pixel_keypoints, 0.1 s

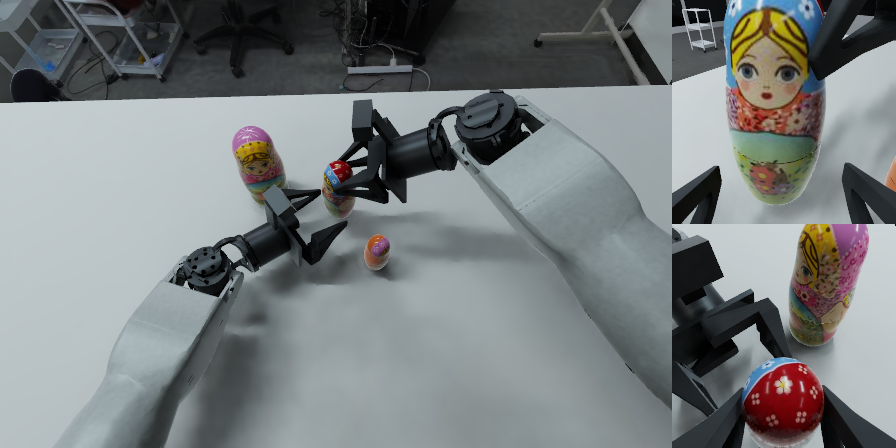R 10 -72 506, -83 18 53, 8 -90 43, 44. L -14 -24 564, 81 -46 35, 57 73 -38, 75. Camera 559, -3 -44 -90

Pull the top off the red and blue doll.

R581395500506438519507421482 L440520511517497510487442506
